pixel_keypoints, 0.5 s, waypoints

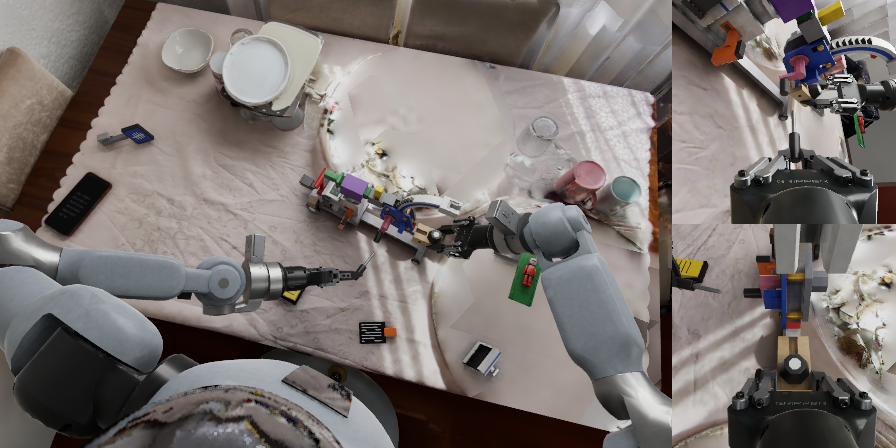R 222 36 1002, -56 7 83, 43 -83 36, 38. L 44 108 933, 88 0 48, 48 -10 -87, 14. Camera 1011, 0 -35 -94

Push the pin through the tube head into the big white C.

R638520500594529507597518493 L513597540563579534559580521
